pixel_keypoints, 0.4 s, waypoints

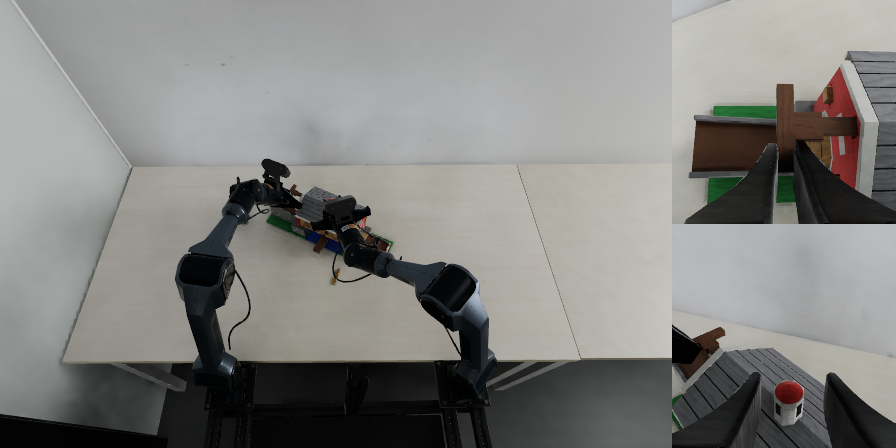R -7 -60 1060, -29 -64 71, 95 -27 15, 37. L -147 -83 1132, 31 -4 95, 89 37 -27, 10. Camera 1070, -1 -53 -85

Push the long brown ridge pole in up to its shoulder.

R523527479509484487515482481 L432456500454460501448457499
